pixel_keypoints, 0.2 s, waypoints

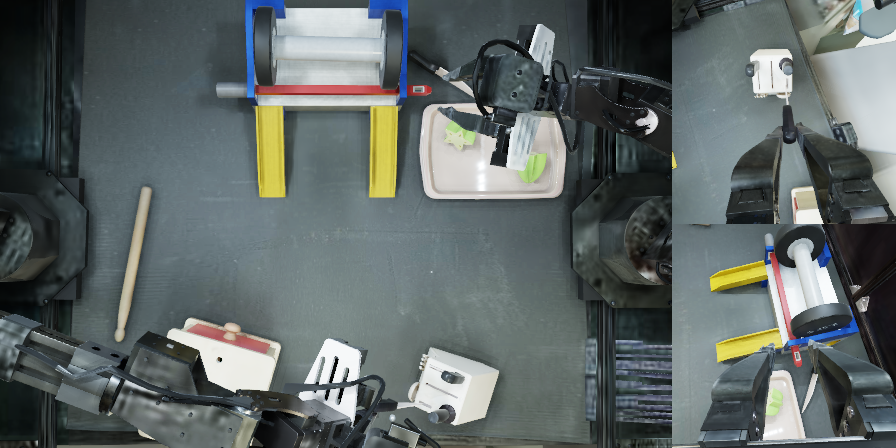R 136 -155 653, -74 -23 63, 18 -97 -14, 28. L 40 206 620, 57 20 80, -28 96 -4, 10. Camera 854, 1 -3 -100

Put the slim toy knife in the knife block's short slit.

R711321501608340501617274500 L475793513537791510542765509
